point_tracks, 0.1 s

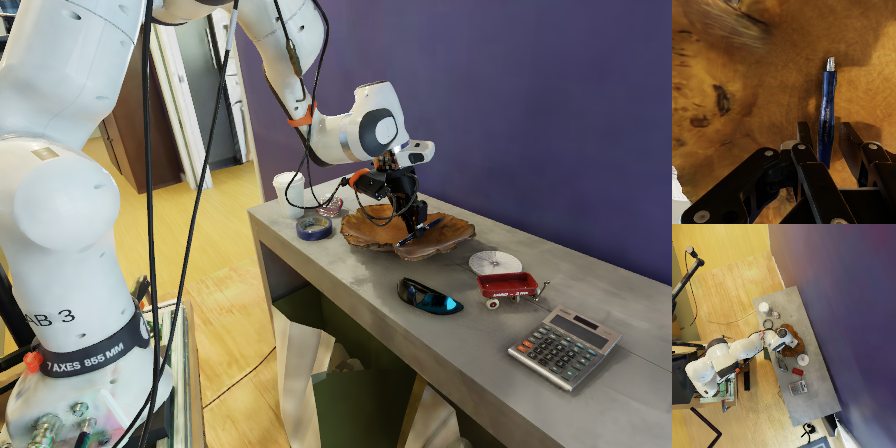R 186 15 954, 34 85 39, -37 -26 89, 28. Camera 501, -9 -89 -45
0: (400.9, 184.7, 0.907)
1: (420.9, 233.2, 0.933)
2: (409.8, 227.5, 0.975)

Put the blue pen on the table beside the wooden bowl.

0: (402.9, 185.8, 0.913)
1: (423.5, 233.5, 0.939)
2: (412.2, 227.9, 0.982)
